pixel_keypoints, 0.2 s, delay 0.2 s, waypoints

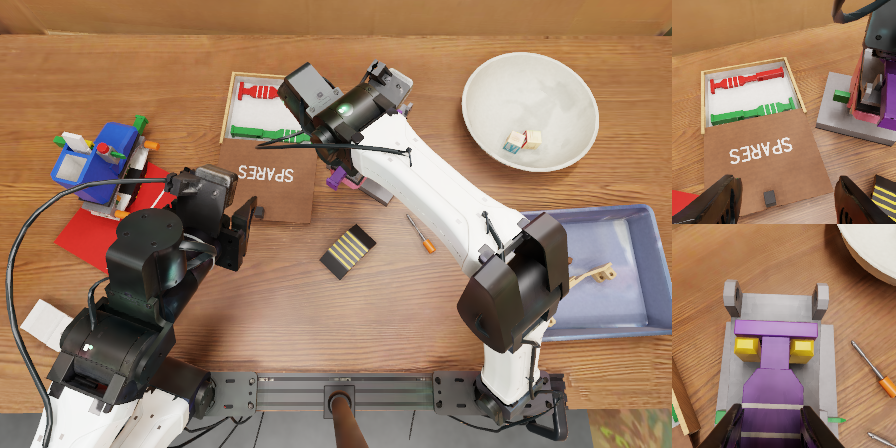R 64 -158 703, 34 -30 89, 82 56 -13, 28. L -137 -34 580, 29 -63 72, 94 32 -9, 41. Camera 816, 1 -30 -95

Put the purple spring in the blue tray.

R517355457534339461545349466 L351554500422475499377451500
